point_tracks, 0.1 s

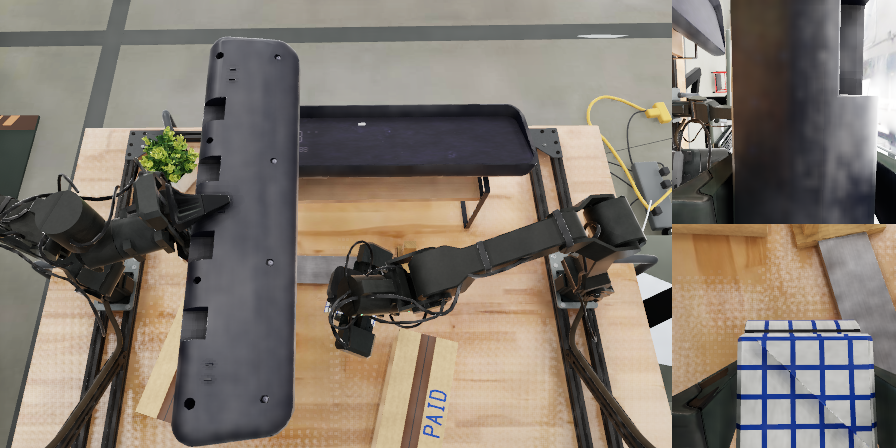R 14 141 922, -52 21 83, 25 -89 38, 54. L -148 -17 698, 96 -27 5, -6 -39 -92, 54. Camera 1015, 0 -41 -91
0: (383.8, 297.1, 0.823)
1: (338.5, 322.9, 0.908)
2: (348.6, 283.6, 0.936)
10: (139.3, 235.5, 0.692)
11: (219.1, 199.7, 0.664)
12: (233.0, 222.4, 0.732)

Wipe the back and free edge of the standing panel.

0: (372.1, 304.3, 0.875)
1: (334.2, 325.3, 0.966)
2: (342.0, 295.0, 0.988)
10: (139.3, 235.3, 0.692)
11: (220.6, 202.1, 0.671)
12: (231.8, 220.5, 0.726)
